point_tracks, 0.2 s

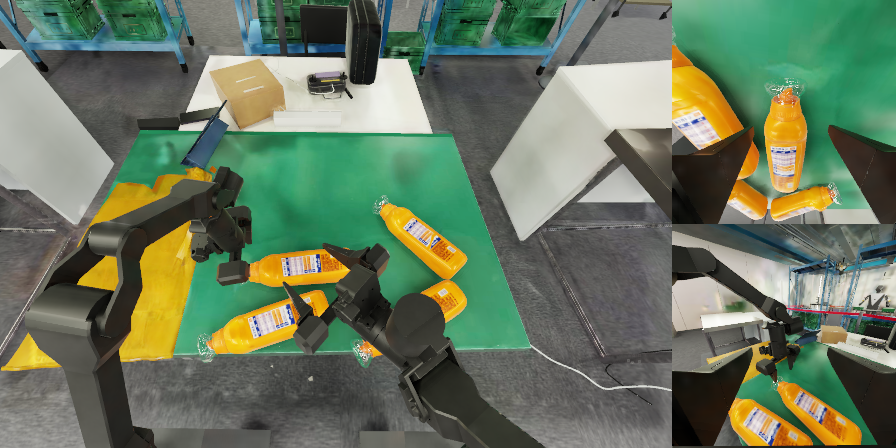R -42 69 475, -76 -54 37, 65 -61 44, 86. L -213 81 728, 14 54 83, -12 -83 55, 86. Camera 762, 3 -57 -82
0: (370.2, 317.3, 0.430)
1: (284.9, 291.5, 0.451)
2: (331.6, 245.9, 0.499)
10: (225.6, 231.8, 0.628)
11: (248.8, 238.7, 0.757)
12: (247.0, 277.6, 0.698)

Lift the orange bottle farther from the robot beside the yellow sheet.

0: (370.2, 317.4, 0.430)
1: (284.9, 291.7, 0.452)
2: (331.6, 246.0, 0.499)
10: (226.4, 233.4, 0.631)
11: (249.3, 239.9, 0.760)
12: (247.7, 278.8, 0.702)
